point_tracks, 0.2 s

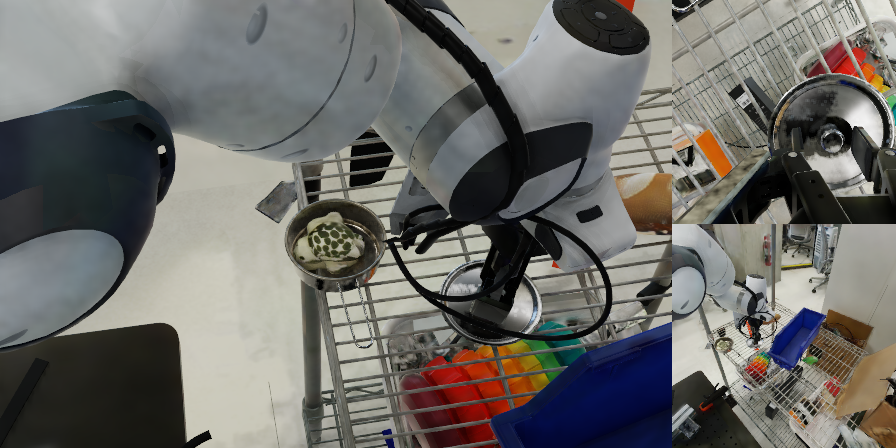R 144 66 965, -10 59 80, 33 -74 59, 40. Camera 829, 0 -61 -80
0: (523.0, 218.6, 0.869)
1: (483.0, 320.7, 0.947)
2: (498.7, 270.2, 0.982)

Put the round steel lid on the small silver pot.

0: (523.2, 218.4, 0.869)
1: (483.5, 319.1, 0.949)
2: (499.0, 268.0, 0.984)
